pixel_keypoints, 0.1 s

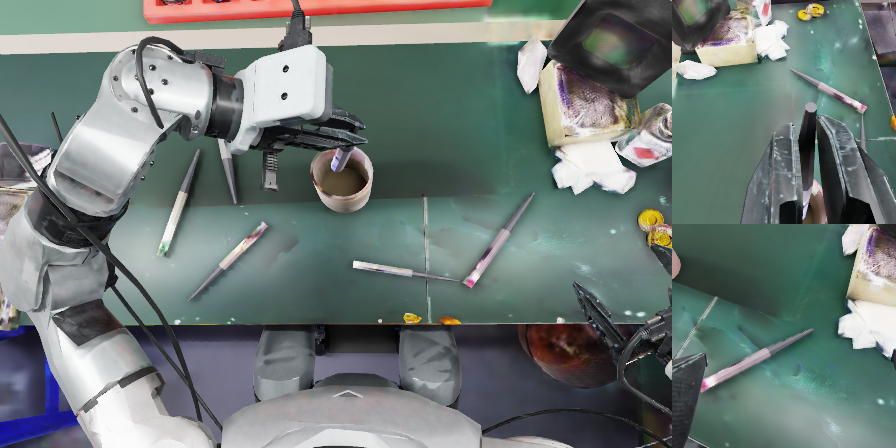R 287 48 496, -31 -66 68, 91 -41 1, 82. L 16 -82 438, 88 8 47, -3 99 -12, 7. Camera 701, -4 -11 -99

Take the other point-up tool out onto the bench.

R870724500 L383327488514384497515347495
